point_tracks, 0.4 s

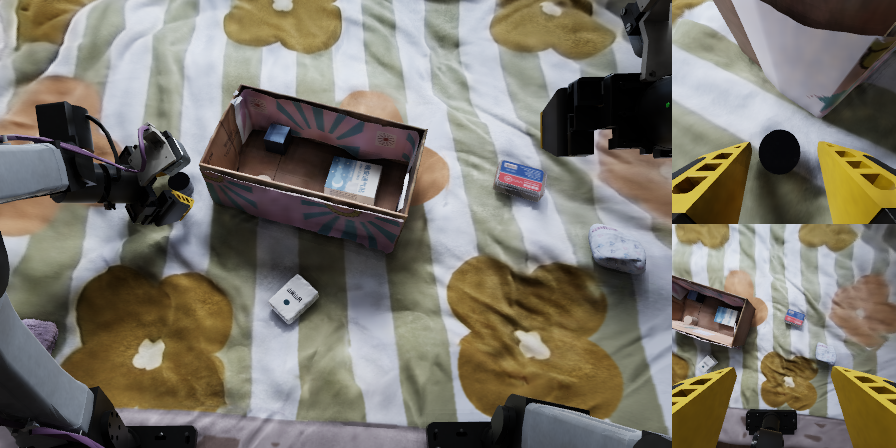R 269 -93 459, -2 -3 100, 100 -2 2, 93. L -259 -63 762, 56 -4 83, 51 80 -31, 62. Camera 704, 3 -45 -89
0: (707.5, 102.9, 0.339)
1: (551.3, 131.5, 0.457)
2: (664.0, 129.7, 0.460)
10: (107.9, 183.5, 0.663)
11: (188.8, 205.5, 0.750)
12: (168.4, 166.8, 0.775)

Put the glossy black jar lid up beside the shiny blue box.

0: (707.6, 102.9, 0.339)
1: (551.3, 131.5, 0.457)
2: (664.0, 129.6, 0.460)
10: (111.9, 183.3, 0.670)
11: (189.8, 203.5, 0.761)
12: (170.3, 167.4, 0.782)
